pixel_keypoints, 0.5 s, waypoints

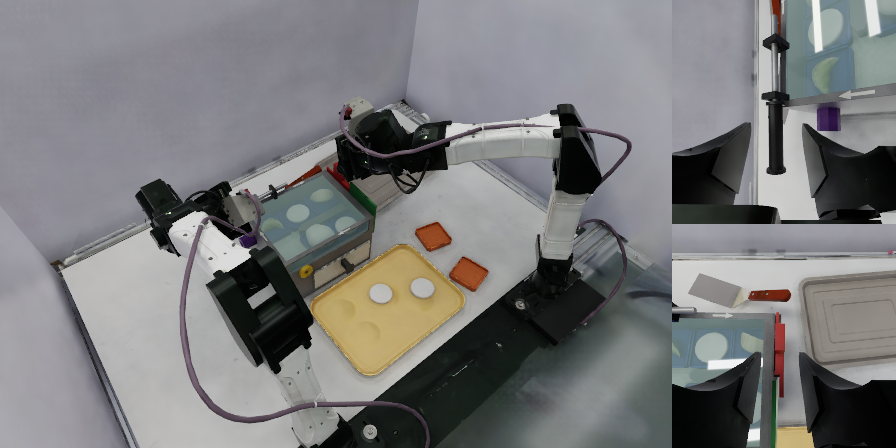R 27 -137 1002, -52 -25 81, 81 -45 38, 40. L -222 -25 943, 47 -32 82, 44 89 9, 56. Camera 903, 0 -65 -76

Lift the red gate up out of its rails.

R535431535495423533514410530 L359506546406497539393459541
